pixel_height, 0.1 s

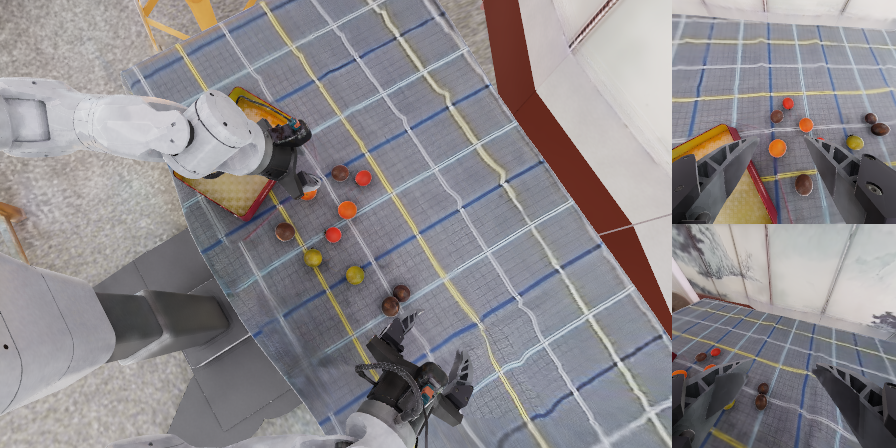R 146 632 -38, 56 56 61, 74 0 -68, 79. L -53 727 256, 46 87 15, 44 -8 -90, 58. Camera 878, 0 98 20, 100 0 0

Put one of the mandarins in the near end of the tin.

L318184139497498506497
